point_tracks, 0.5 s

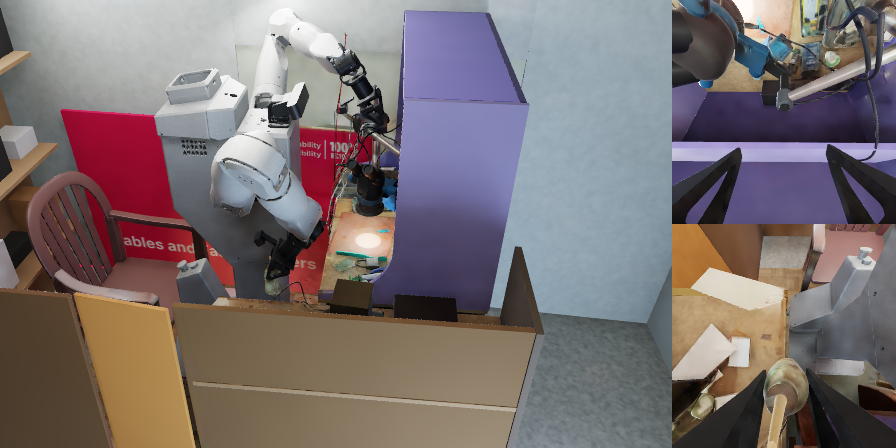R -194 143 1753, -57 66 49, 7 -55 83, 40. L 147 -353 1950, 54 73 41, 10 -55 83, 89. Camera 1219, 0 -83 -56
0: (292.5, 246.5, 1.694)
1: (269.0, 278.7, 1.728)
2: (272.3, 266.1, 1.778)
10: (361.5, 86.8, 1.900)
11: (381.1, 110.7, 1.995)
12: (379.7, 123.7, 1.905)

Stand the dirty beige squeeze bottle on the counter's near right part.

0: (281.8, 258.1, 1.679)
1: (258.7, 289.9, 1.715)
2: (261.8, 277.8, 1.760)
